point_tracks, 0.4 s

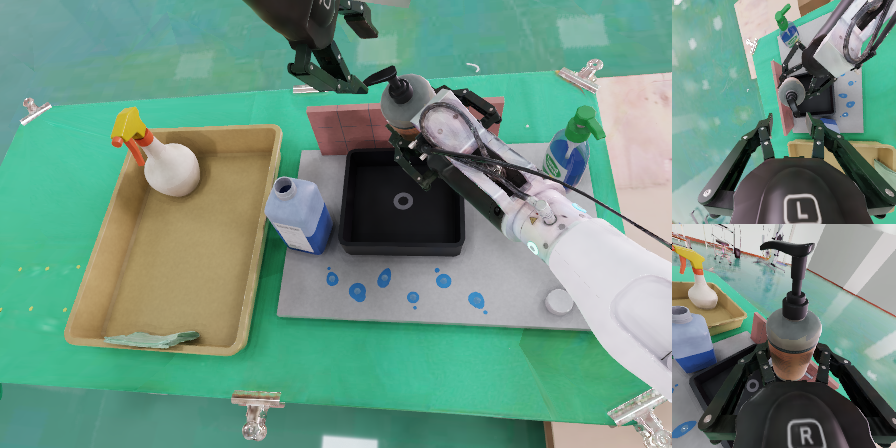R 101 -151 624, -39 -59 71, 70 -69 -18, 66. L 28 -176 506, 46 14 88, -18 98 -6, 58. Camera 700, -19 -44 -88
0: (464.4, 154.7, 0.539)
1: (388.0, 134.3, 0.632)
2: (435.6, 87.1, 0.616)
10: (304.9, -1.4, 0.400)
11: (355.9, 95.5, 0.504)
12: (368.2, 26.2, 0.508)

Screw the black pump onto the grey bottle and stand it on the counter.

0: (540.6, 212.2, 0.531)
1: (467.5, 169.5, 0.621)
2: (497.4, 152.0, 0.620)
10: (235.0, 52.6, 0.435)
11: (328.3, 126.9, 0.514)
12: (318.0, 55.8, 0.535)
